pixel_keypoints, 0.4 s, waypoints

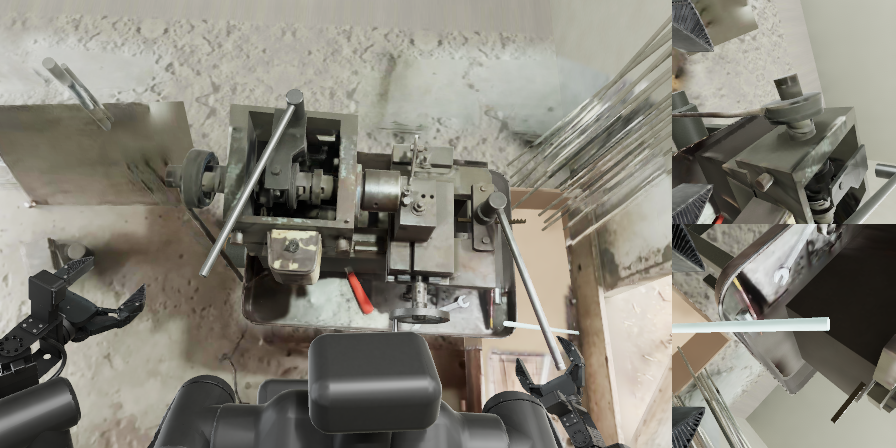R 502 292 1279, -21 -70 68, 72 -58 -38, 108. L -388 83 947, 35 -51 79, 90 43 -12, 108. Camera 1404, 0 -33 -95

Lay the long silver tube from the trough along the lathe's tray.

R724742500677695500721657501
